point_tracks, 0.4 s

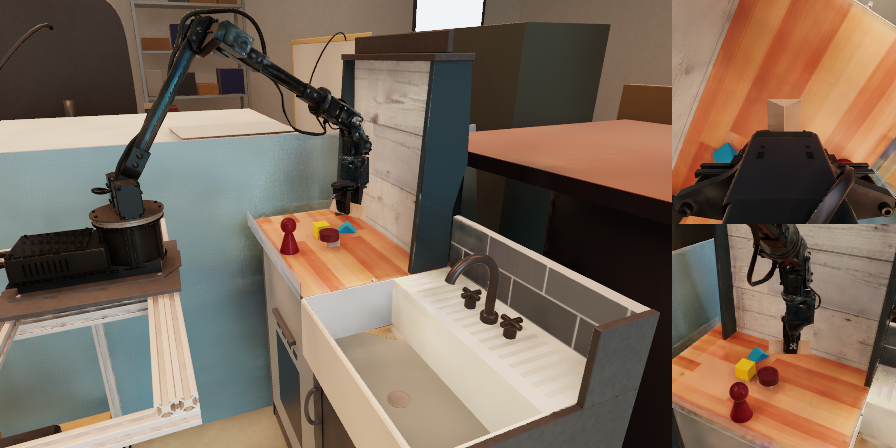R 26 -34 864, 1 94 35, -63 28 -73, 23. Camera 362, 0 -94 -35
0: (349.8, 143.8, 0.822)
1: (356.1, 203.5, 0.880)
2: (342.6, 209.0, 0.849)

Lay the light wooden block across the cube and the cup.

0: (333.6, 148.9, 0.852)
1: (337.6, 208.0, 0.899)
2: (329.2, 209.8, 0.889)
